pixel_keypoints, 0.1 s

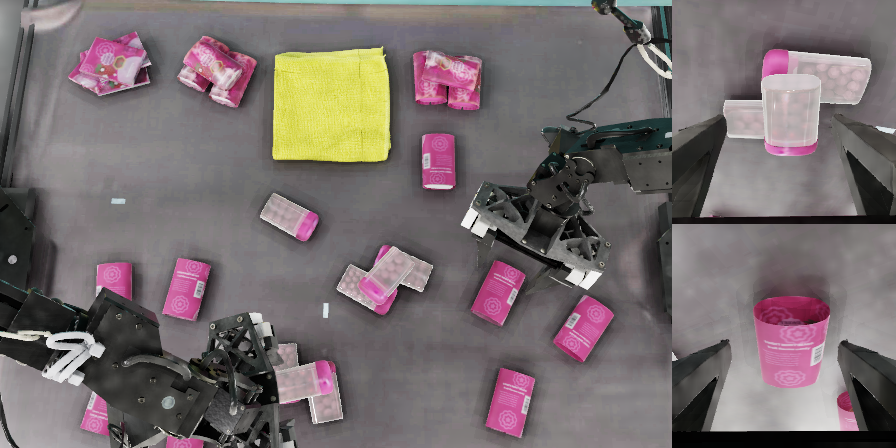R 202 57 786, -18 57 80, 88 46 -13, 56. L -62 184 728, 25 22 94, -21 -94 27, 56. Camera 806, 0 -28 -96

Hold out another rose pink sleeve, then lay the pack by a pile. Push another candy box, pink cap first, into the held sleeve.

R709500523636562520697610519 L407748538440691533453798533
